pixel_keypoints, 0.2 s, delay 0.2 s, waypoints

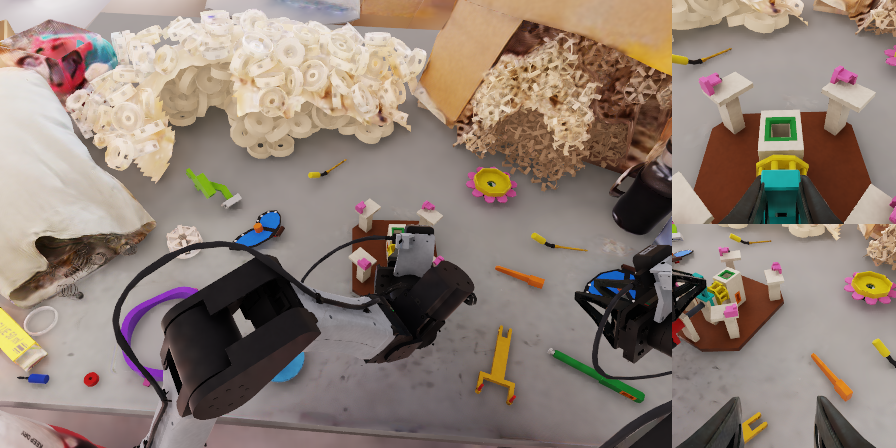R 359 96 632, -49 -34 80, 85 -41 34, 37. L 115 53 790, 2 -52 85, 100 4 -1, 17. Camera 752, 0 -62 -78

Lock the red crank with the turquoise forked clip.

R850672499742618498770587501 L571626527570561525553558524
